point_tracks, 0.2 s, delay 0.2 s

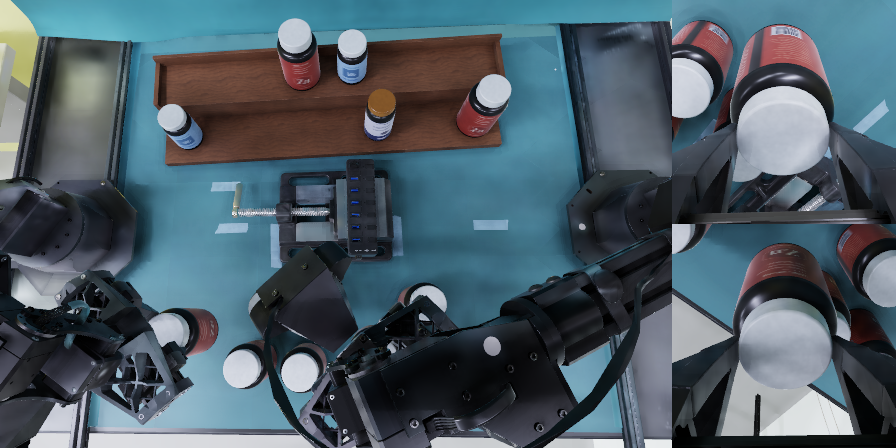R 43 145 419, 8 21 97, 73 -68 9, 49. L -204 131 459, 3 21 98, -66 -73 18, 47. Camera 676, -3 -22 -97
0: (379.6, 379.1, 0.303)
1: (352.7, 382.5, 0.416)
2: (399.1, 337.2, 0.423)
10: (98.7, 344.6, 0.342)
11: (146.0, 313.5, 0.465)
12: (179.0, 358.3, 0.453)

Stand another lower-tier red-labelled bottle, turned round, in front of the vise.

0: (373.0, 397.8, 0.336)
1: (347.4, 388.3, 0.451)
2: (387.9, 363.3, 0.455)
10: (104.7, 382.5, 0.363)
11: (154.1, 342.7, 0.485)
12: (171.4, 384.9, 0.475)
